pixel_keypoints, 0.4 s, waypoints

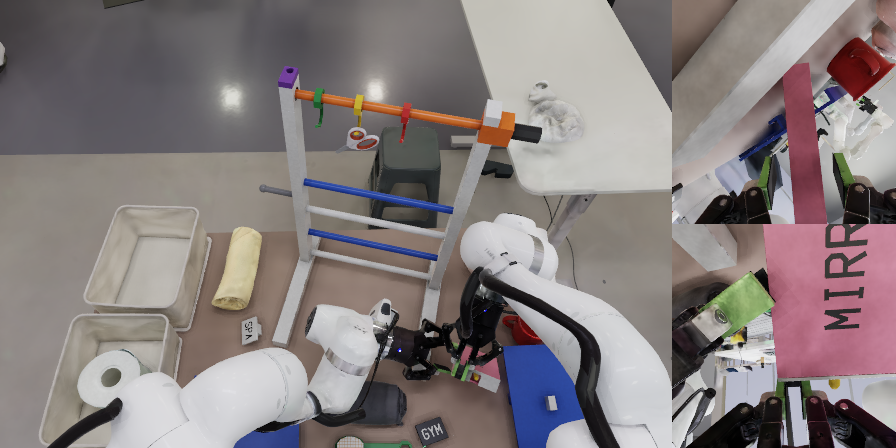R 259 310 1079, -32 94 9, 91 33 -23, 16. L 261 304 1168, 91 30 28, 34 -93 -12, 55. Camera 1233, 0 -55 -84

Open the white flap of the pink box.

R642641500617717498627723502 L579685507630680507618724507
